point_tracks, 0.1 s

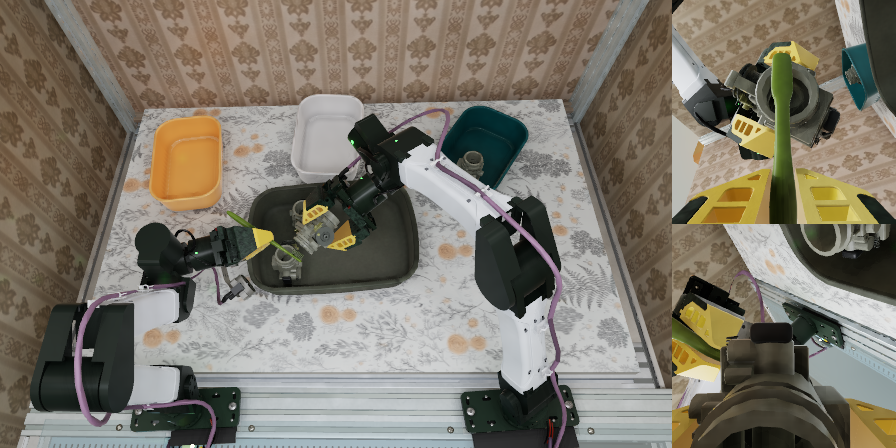R -30 11 869, -77 59 24, 64 66 41, 59. L -124 24 861, 97 -24 6, -4 11 99, 12. Camera 956, -5 -50 -86
0: (372.0, 189.3, 0.840)
1: (304.8, 215.7, 0.853)
2: (333.5, 244.4, 0.885)
10: (199.8, 254.2, 0.854)
11: (267.4, 238.2, 0.877)
12: (265.4, 236.7, 0.845)

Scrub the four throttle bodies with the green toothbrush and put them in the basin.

0: (372.1, 189.5, 0.840)
1: (312.6, 223.6, 0.861)
2: (326.3, 237.3, 0.876)
10: (200.0, 255.6, 0.854)
11: (267.1, 239.0, 0.872)
12: (265.9, 238.0, 0.852)
